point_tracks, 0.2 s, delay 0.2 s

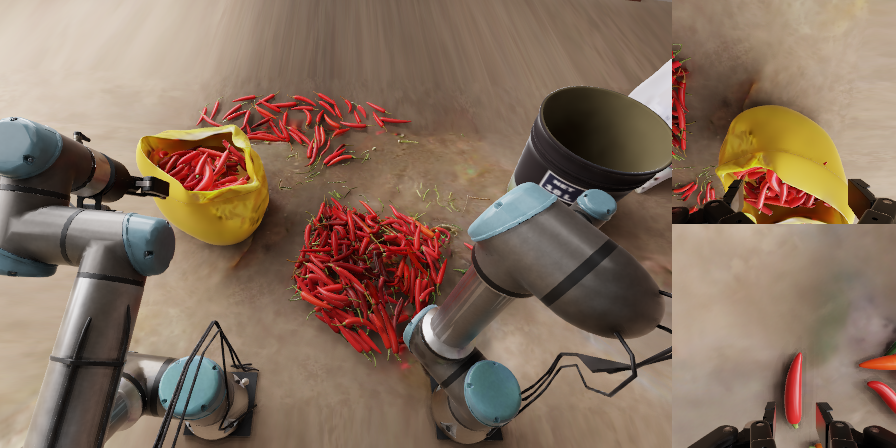R 576 130 1101, -3 56 83, -79 -52 33, 36. L -391 -62 767, -2 10 99, -100 -2 -2, 87. Camera 1031, 3 -56 -83
0: (555.8, 247.5, 1.002)
1: (544.3, 274.3, 1.091)
2: (525.7, 263.4, 1.110)
10: (107.7, 180.7, 0.647)
11: (115.2, 192.8, 0.766)
12: (168.8, 194.1, 0.768)

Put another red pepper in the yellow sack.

0: (546.8, 257.0, 1.040)
1: (536.4, 282.1, 1.130)
2: (518.6, 271.5, 1.148)
10: (107.6, 180.7, 0.647)
11: (115.2, 192.8, 0.766)
12: (168.8, 194.0, 0.768)
